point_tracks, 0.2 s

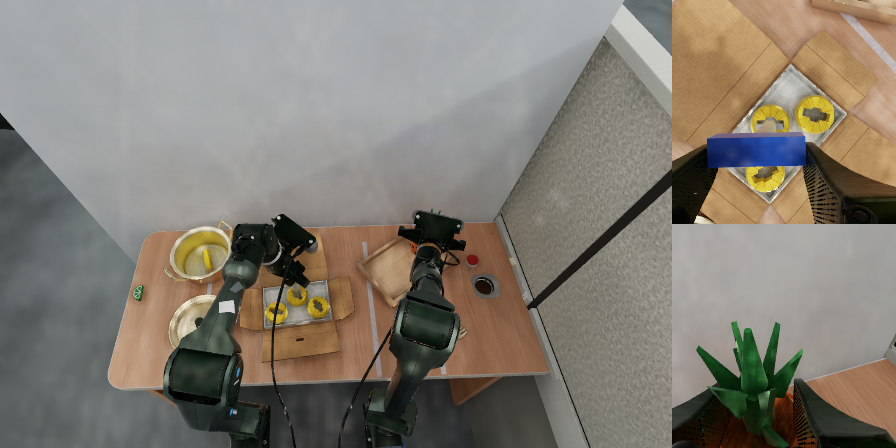R 259 1 1043, 25 -48 84, 96 23 -16, 36. L -112 110 922, 18 38 91, 76 53 -38, 56. Camera 1001, 0 -56 -83
0: (430.4, 248.2, 0.942)
1: (422.1, 222.0, 1.048)
2: (443.2, 226.8, 1.039)
10: (271.6, 254.6, 0.813)
11: (300.3, 279.7, 0.908)
12: (277.3, 261.3, 0.936)

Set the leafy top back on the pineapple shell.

0: (430.6, 248.1, 0.942)
1: (416.9, 220.7, 1.050)
2: (448.6, 228.2, 1.037)
10: (271.7, 254.6, 0.813)
11: (297.8, 277.8, 0.911)
12: (279.6, 263.2, 0.933)
